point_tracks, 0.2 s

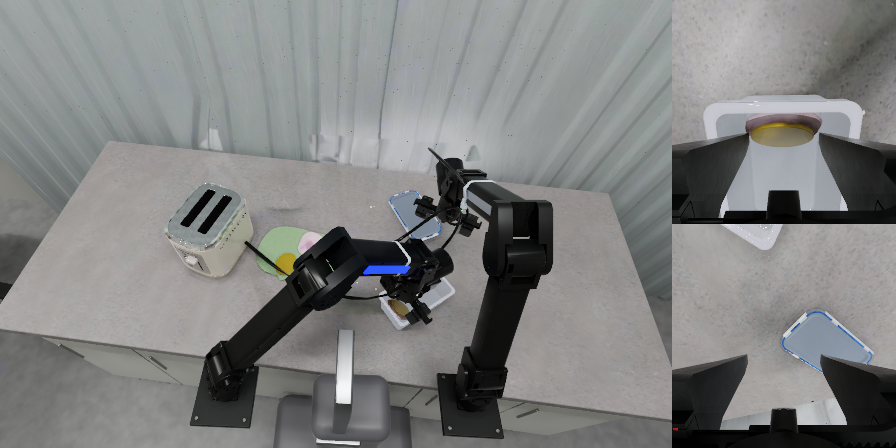R 288 2 1035, 10 36 93, -88 -40 25, 73. L 167 213 990, -2 56 83, -52 -71 47, 62. Camera 984, 2 -57 -82
0: (449.7, 207.2, 0.924)
1: (458.5, 231.8, 1.023)
2: (425.8, 218.1, 1.047)
10: (408.5, 286.4, 0.891)
11: (390.8, 293.4, 1.010)
12: (409.8, 319.0, 0.971)

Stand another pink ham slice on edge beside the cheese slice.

0: (449.7, 207.3, 0.923)
1: (458.6, 231.9, 1.023)
2: (425.8, 218.2, 1.046)
10: (410.4, 281.9, 0.872)
11: (392.3, 289.8, 0.990)
12: (411.4, 315.6, 0.952)
